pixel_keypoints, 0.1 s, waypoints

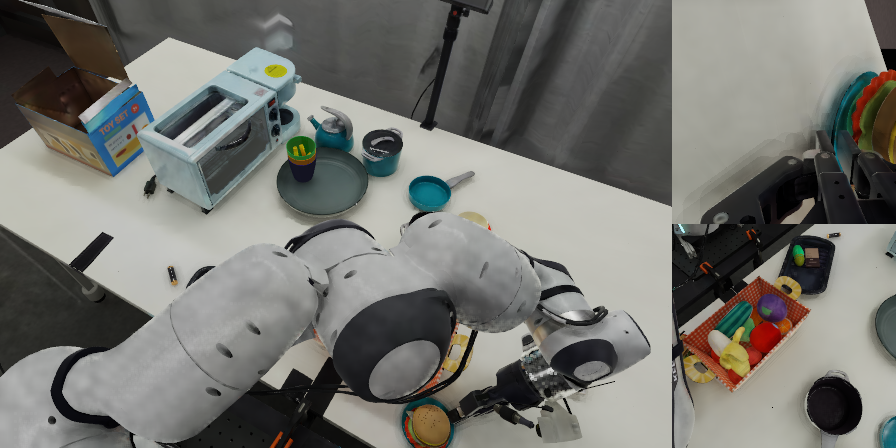R 230 365 793, -69 59 42, -67 -30 -68, 12. Camera 871, 0 -60 -80

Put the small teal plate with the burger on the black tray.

R666748501616786502609787506
